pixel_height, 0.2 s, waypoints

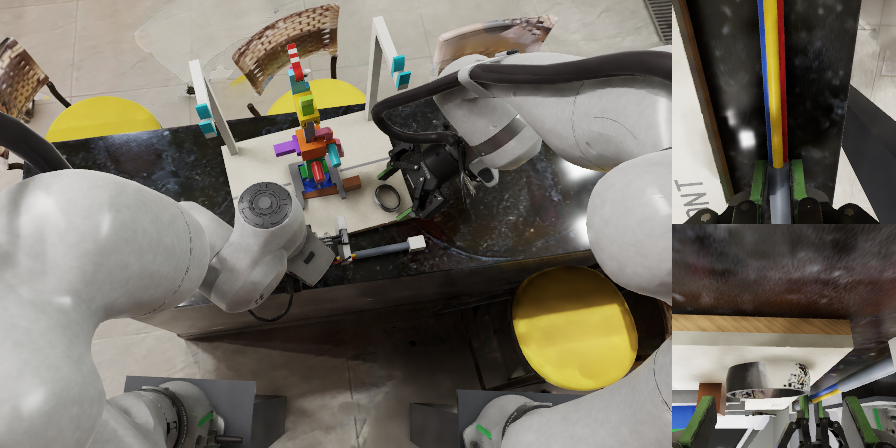R 96 869 349, -66 70 -28, 36 -2 -93, 83. L -97 900 218, 0 100 0, 19 0 -98, 15. Camera 917, -1 95 32, 100 1 0

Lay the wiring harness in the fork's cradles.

R388198038503501500499 L292268017500500500485
